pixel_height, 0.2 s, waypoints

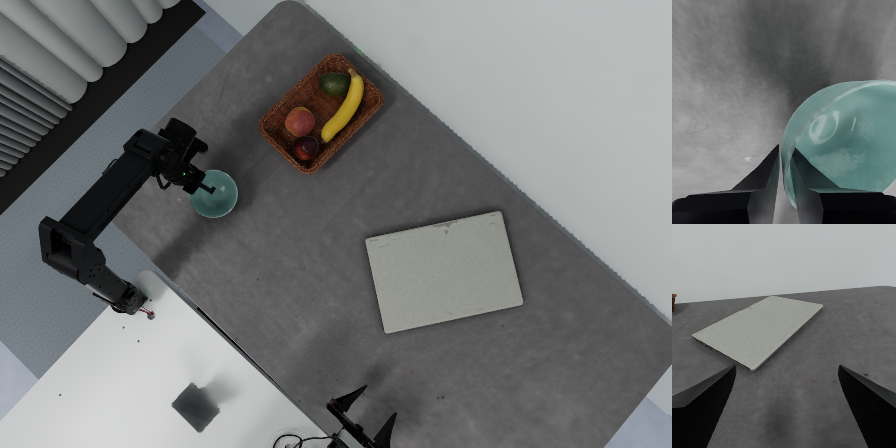R 94 1071 -274, 66 21 72, 72 9 -69, 88. L -352 1125 240, 10 99 -8, 85 -12 -51, 6. Camera 1199, 0 99 12, 100 0 0

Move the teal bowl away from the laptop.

R378403128 L197185054498499495494
